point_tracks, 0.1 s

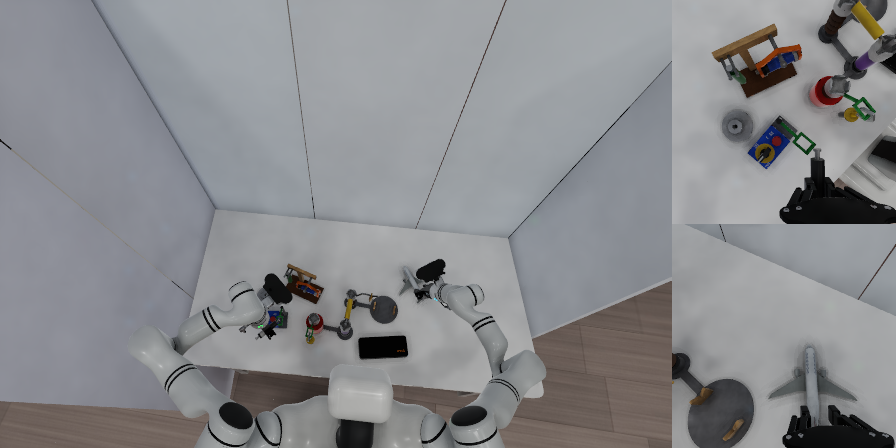R 299 229 1329, -16 11 98, 90 -40 19, 29. L -210 321 1162, 1 45 89, 65 68 -35, 16. Camera 1349, -1 -46 -89
0: (435.9, 291.9, 1.211)
1: (415.6, 292.6, 1.324)
2: (427.7, 286.6, 1.334)
10: (260.1, 320.2, 1.055)
11: (270.8, 333.7, 1.156)
12: (264.1, 324.7, 1.168)

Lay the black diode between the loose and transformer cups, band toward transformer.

0: (435.9, 291.9, 1.211)
1: (415.8, 292.5, 1.325)
2: (427.5, 286.6, 1.333)
10: (273.9, 317.8, 1.058)
11: (281.6, 329.7, 1.161)
12: (278.3, 324.2, 1.169)
